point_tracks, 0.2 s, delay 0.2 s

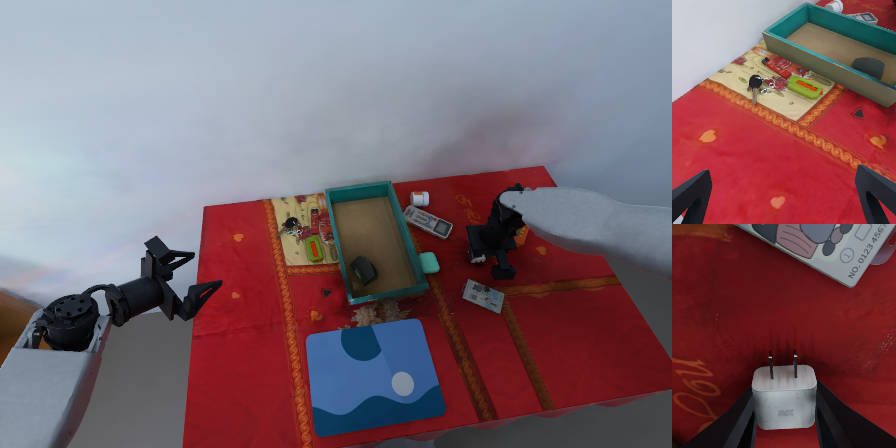R 363 78 849, 0 54 84, -100 2 -1, 34. L -259 90 644, 60 -26 76, 73 57 -38, 89. Base. Head -8 56. Camera 775, -1 -54 -84
0: (497.0, 229.8, 0.748)
1: (488.4, 254.2, 0.849)
2: (467.4, 254.7, 0.848)
10: (137.3, 296.8, 0.553)
11: (219.2, 288.6, 0.623)
12: (186.7, 253.6, 0.665)
base: (0.000, 0.000, 0.000)
head: (-0.143, 0.977)

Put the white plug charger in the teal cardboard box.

0: (495.8, 230.4, 0.745)
1: (484.9, 255.0, 0.846)
2: (469.1, 255.4, 0.846)
10: (137.4, 296.8, 0.553)
11: (219.3, 288.6, 0.623)
12: (186.8, 253.6, 0.665)
